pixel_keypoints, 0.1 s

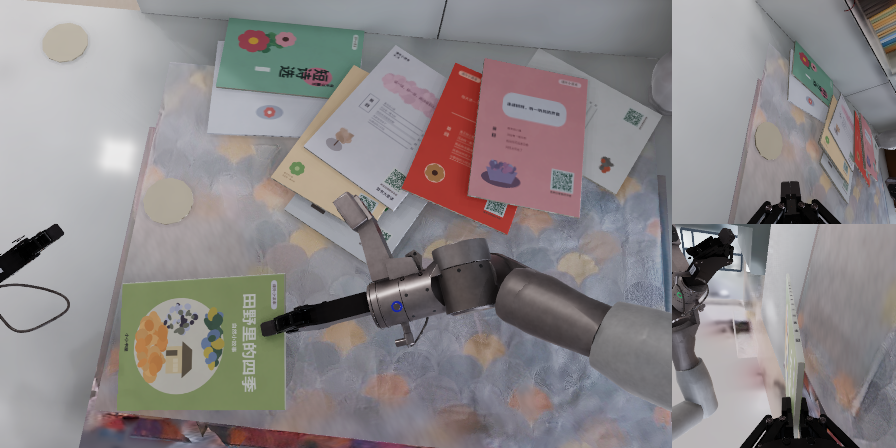R -84 134 868, -93 28 23, 29 20 94, 5. L -358 11 867, 50 -53 69, 65 -31 -70, 0. Camera 962, 0 -34 -94

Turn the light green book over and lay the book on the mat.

R512627522423658522428662516 L144596500224509500218516500
